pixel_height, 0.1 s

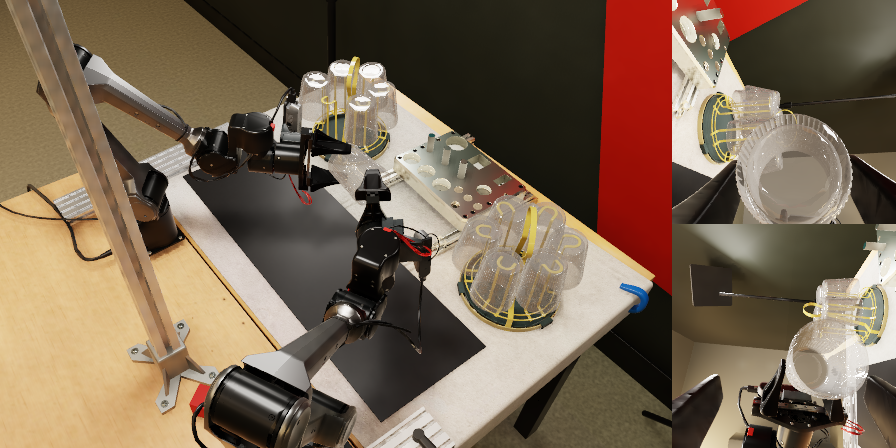R 65 709 713, 3 -2 100, 9 100 2, 100. L 14 737 831, 100 8 -4, 8 -99 -7, 69. Camera 969, 0 74 68, 100 0 0

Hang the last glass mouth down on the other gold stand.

R399212246473518468500 L361132248533480524459
